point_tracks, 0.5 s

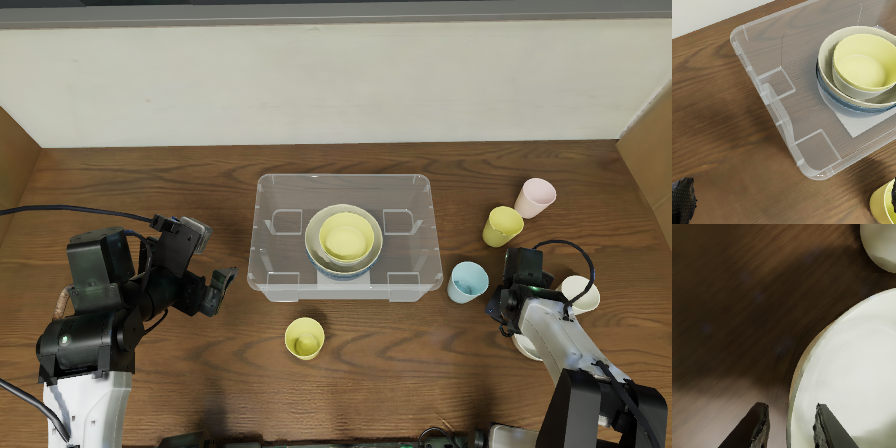R 380 192 849, 37 28 88, 79 41 -46, 21. L -205 60 647, 35 -28 89, 89 40 -22, 92. Camera 883, 1 -49 -87
0: (518.1, 309.7, 0.743)
1: (507.2, 310.2, 0.859)
2: (526.3, 320.1, 0.840)
10: (150.6, 294.0, 0.539)
11: (236.9, 276.6, 0.634)
12: (179.5, 246.9, 0.659)

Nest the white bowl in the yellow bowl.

0: (517.9, 310.4, 0.744)
1: (511.7, 313.5, 0.854)
2: (521.2, 318.3, 0.845)
10: (150.6, 294.0, 0.539)
11: (237.1, 276.7, 0.634)
12: (179.3, 246.7, 0.659)
